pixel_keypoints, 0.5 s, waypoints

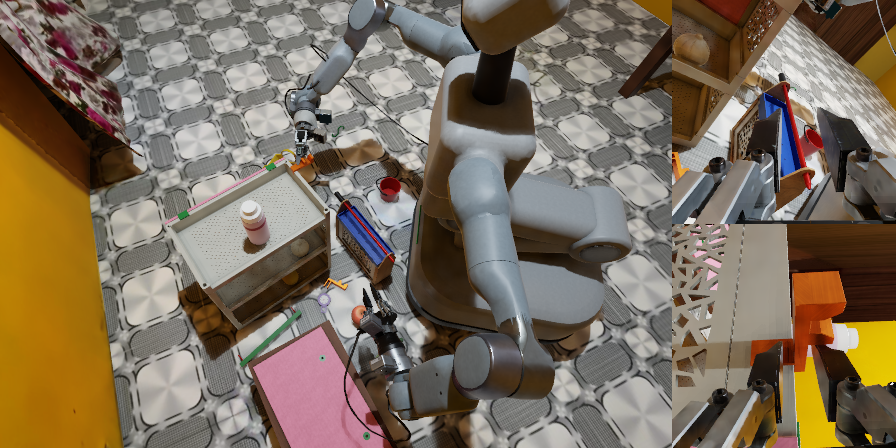R -119 -190 1202, -7 86 -51, 1 -51 -86, 20. L 90 182 1055, -27 -74 62, 71 -59 -39, 23. Camera 1366, 0 -50 -87

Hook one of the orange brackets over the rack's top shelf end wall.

R467365504463414507462399500 L547655500539590498525604502
